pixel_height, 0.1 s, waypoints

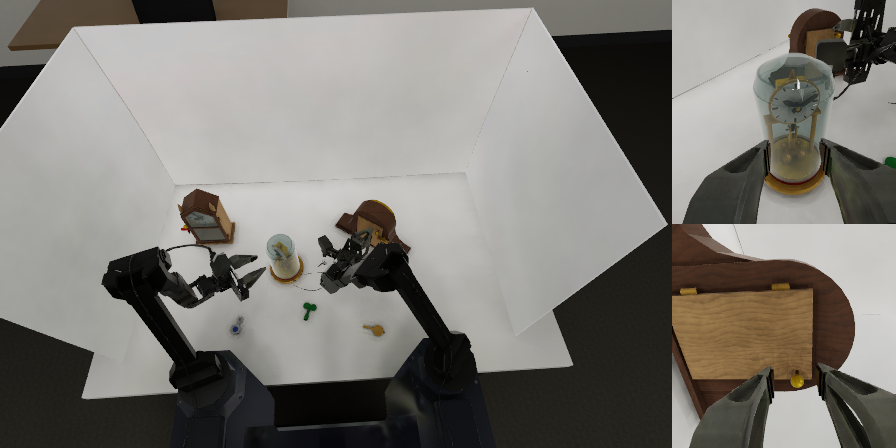R 84 967 563, 58 9 81, 5 -100 8, 32. L -250 959 463, 77 26 58, 60 2 -80, 39. Camera 1092, -2 85 53, 100 2 0

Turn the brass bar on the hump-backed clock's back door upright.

R374243107504497497495 L258264133500499500501
